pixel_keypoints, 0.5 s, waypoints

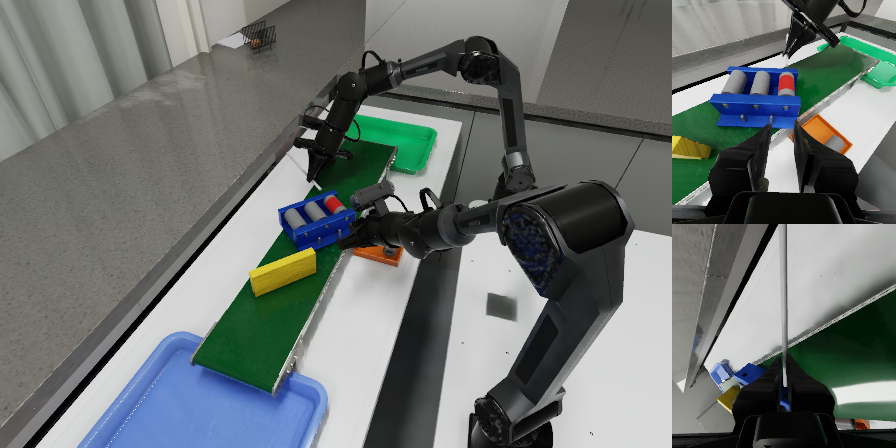R -53 -114 972, -40 83 38, 76 8 64, 5. L 48 4 823, -42 -7 91, 87 -33 37, 22. Camera 683, 0 -74 -67

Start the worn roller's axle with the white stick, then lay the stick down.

R500362493476431496483432491 L552508519527497515513505518
